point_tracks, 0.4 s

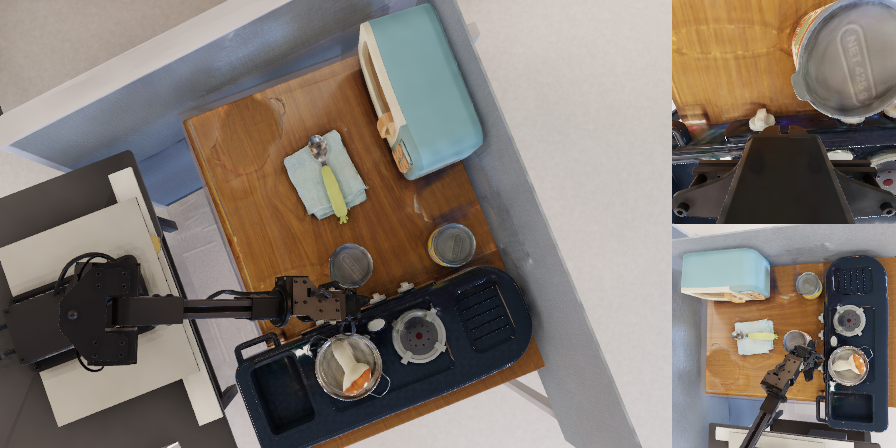R 0 130 928, 2 18 98, 96 -27 3, 10. Camera 1008, 1 -8 -100
0: (333.6, 307.2, 0.810)
1: (326.2, 314.0, 0.928)
2: (345.5, 308.4, 0.928)

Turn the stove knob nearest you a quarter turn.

0: (334.1, 303.6, 0.839)
1: (326.2, 310.0, 0.957)
2: (344.8, 304.6, 0.958)
